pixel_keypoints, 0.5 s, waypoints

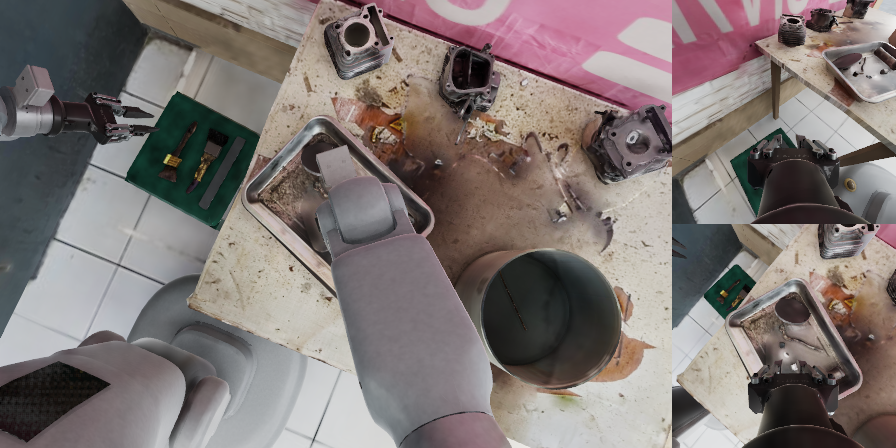R 7 -16 774, -6 -3 100, 96 -29 5, 30. L -367 -201 849, 56 -12 82, 41 90 -15, 29. Camera 876, 0 -9 -100

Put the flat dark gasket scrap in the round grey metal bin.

R489469525478479523500470521 L287374427358409420355366420
